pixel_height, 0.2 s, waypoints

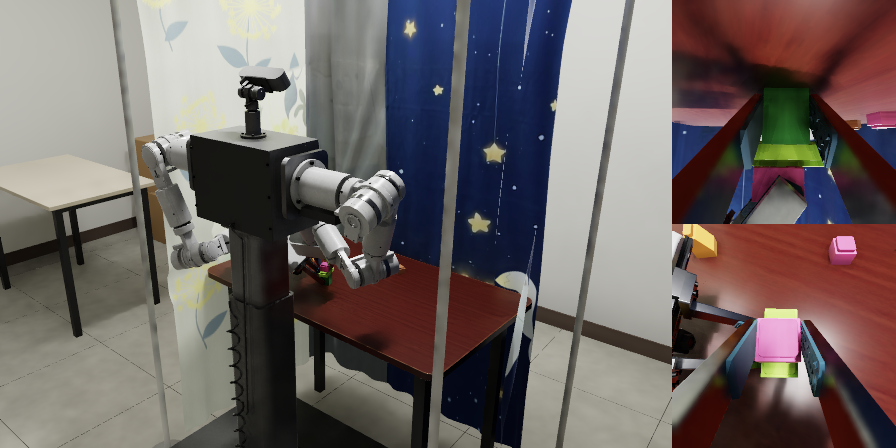R -36 823 1850, 22 76 61, 94 0 -33, 31. L -44 879 1858, 78 56 -28, 35 -1 94, 31. Camera 895, 0 34 94, 100 0 0

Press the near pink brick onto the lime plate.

R325266069500500499469 L323279016500500500469
